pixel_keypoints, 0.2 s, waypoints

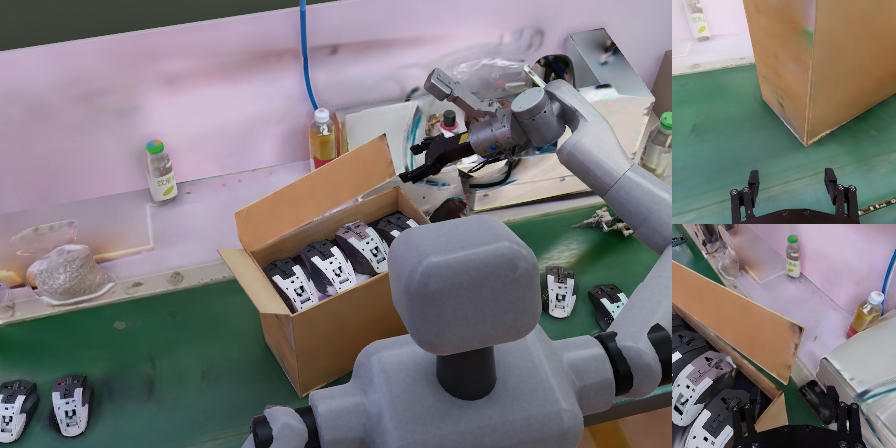R 140 -111 1586, -76 24 60, 32 -68 67, 70. L -92 352 1534, 2 -46 89, 100 1 -1, 70. Camera 1440, 0 -65 -76

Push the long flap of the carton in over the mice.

R637367503575420508590373506 L443865500
